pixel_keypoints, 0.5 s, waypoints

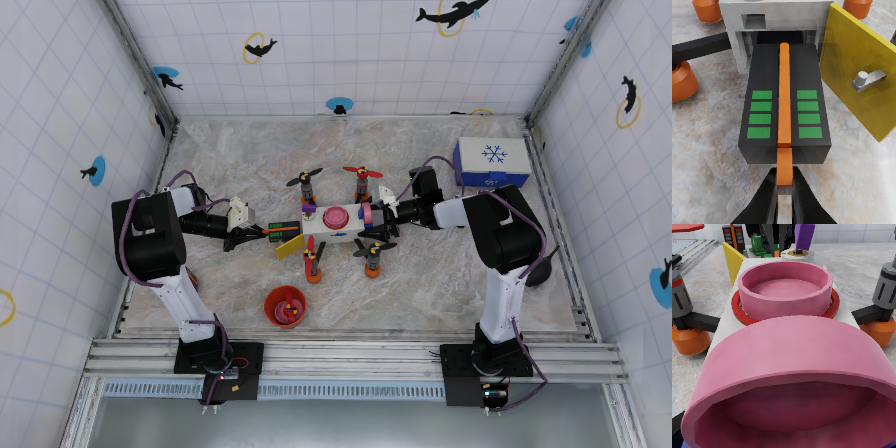R 64 -8 1003, -95 19 23, -5 -86 51, 75. L -190 25 1004, 87 17 46, 10 86 -50, 7. Camera 950, -2 -49 -87

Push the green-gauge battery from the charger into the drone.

R571482500526508510525482490 L386500504432517506432507502
